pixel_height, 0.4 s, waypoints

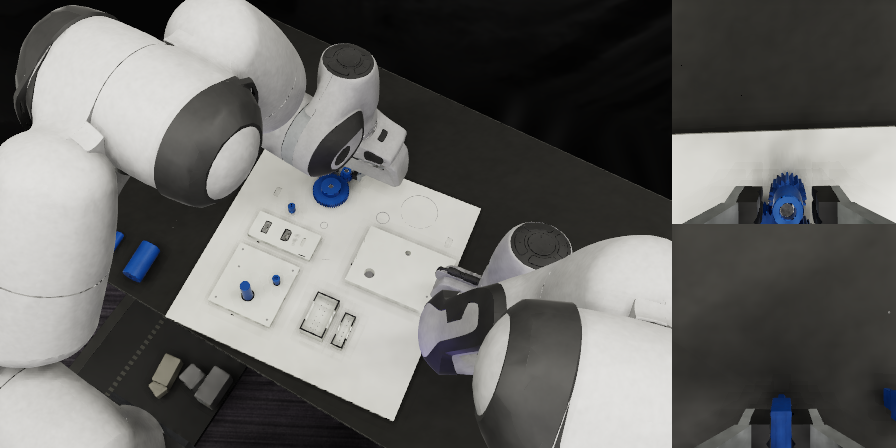R 236 1007 337, 0 100 0, 91 0 -41, 10. L 19 1006 608, 1 100 1, 90 0 -44, 27. Camera 1035, 0 89 45, 100 0 0

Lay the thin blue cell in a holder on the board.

R493317052500500500490 L339160069499500500507
